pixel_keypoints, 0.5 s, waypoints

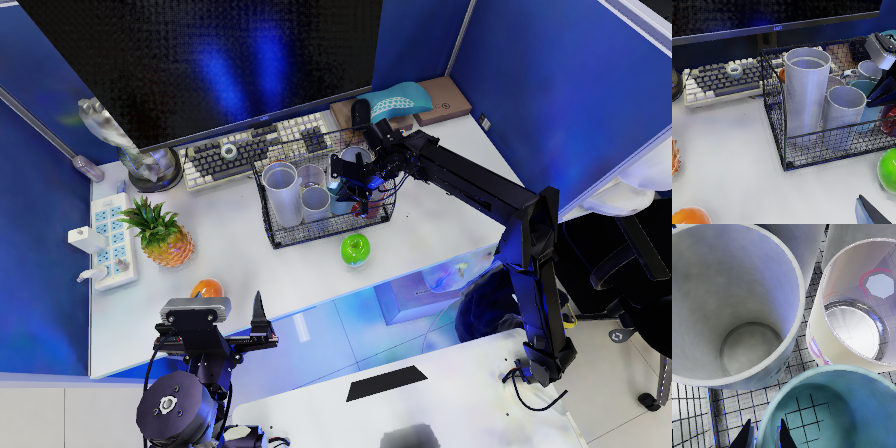R 10 -67 788, -66 36 65, -4 -89 45, 9. L -168 116 497, -3 -70 71, 100 -3 1, 87. Camera 773, 0 -46 -89

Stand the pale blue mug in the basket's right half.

R542418474505463473505443479 L373730500428609500357612500
